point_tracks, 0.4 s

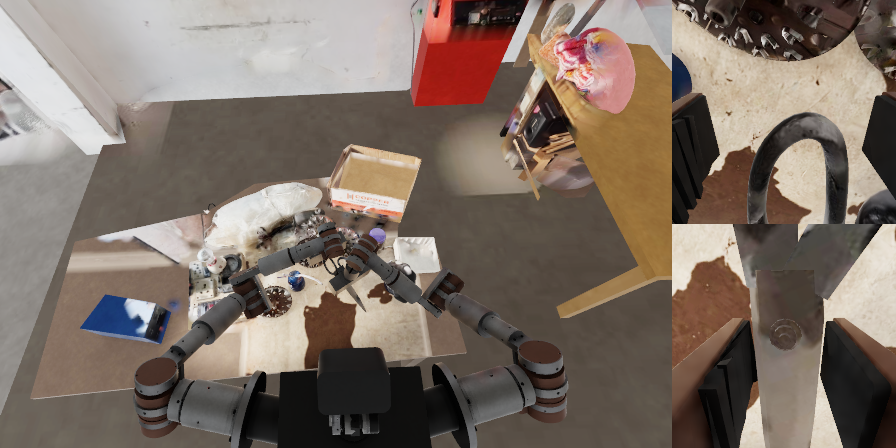R 39 219 1257, -6 37 93, 83 -50 25, 27. L -41 129 1311, -4 40 91, 87 -43 23, 60. Camera 1336, -2 -48 -88
0: (349.8, 276.1, 1.146)
1: (341.4, 287.0, 1.252)
2: (352.0, 280.0, 1.263)
10: (325.7, 247.0, 1.201)
11: (334.3, 253.0, 1.320)
12: (316.0, 262.3, 1.302)

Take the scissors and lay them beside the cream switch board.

0: (349.6, 276.2, 1.145)
1: (344.1, 285.2, 1.254)
2: (348.6, 282.2, 1.259)
10: (325.9, 247.5, 1.204)
11: (327.7, 257.1, 1.315)
12: (323.1, 259.4, 1.311)
